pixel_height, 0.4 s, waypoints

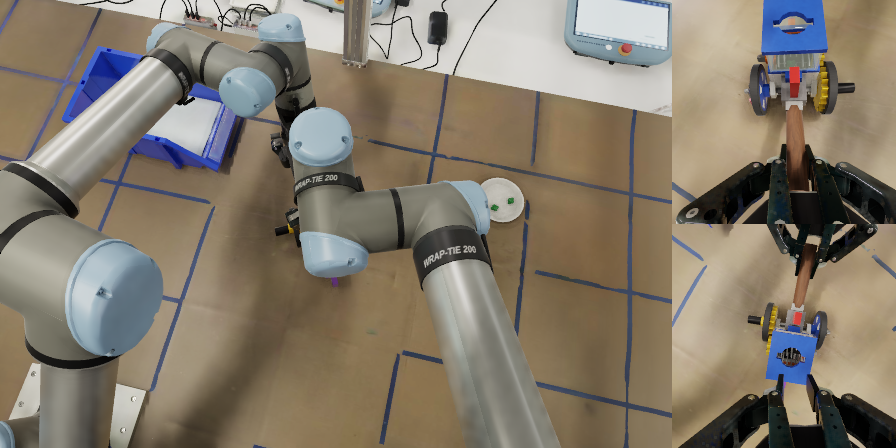R -17 766 252, 0 100 -1, 92 0 39, 30. L -57 873 408, 12 90 -41, -98 3 -22, 23. Camera 972, 0 95 31, 100 0 0

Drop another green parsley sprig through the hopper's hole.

R328221208500501500501 L309169099500500500477
